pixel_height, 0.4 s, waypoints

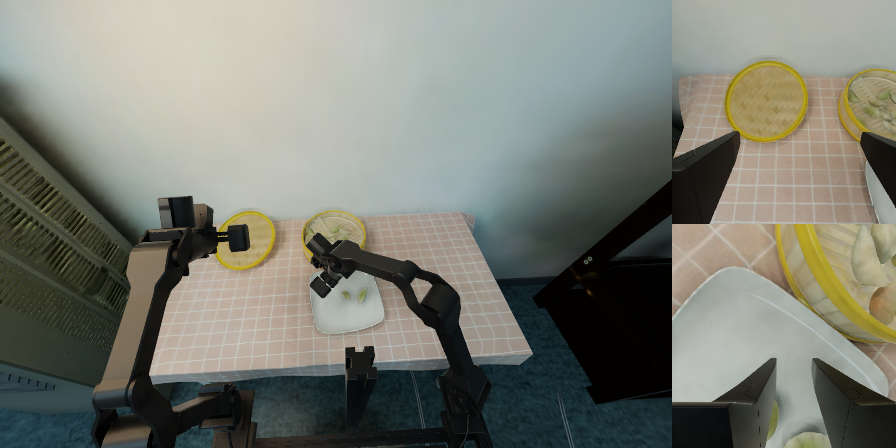R -22 775 465, -7 92 38, 69 -23 69, 24. L -312 510 425, -4 66 75, 100 -2 6, 85. Camera 855, -2 74 67, 100 3 0

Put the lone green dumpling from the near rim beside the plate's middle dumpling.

R329240141494499555508 L221236345
